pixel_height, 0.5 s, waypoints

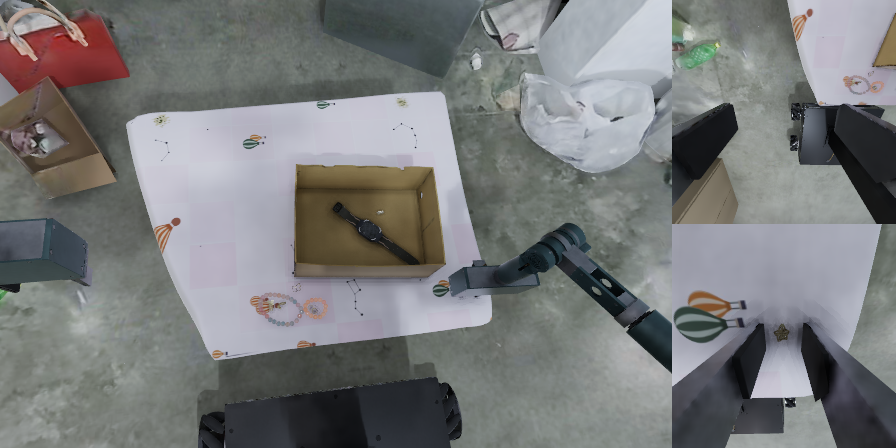R 407 906 190, 0 100 0, 100 0 7, 28. L -316 574 125, -1 100 1, 99 1 12, 80. Camera 919, 10 93 35, 99 -11 0

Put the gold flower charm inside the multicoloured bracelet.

R469292012500500500472 L048280345
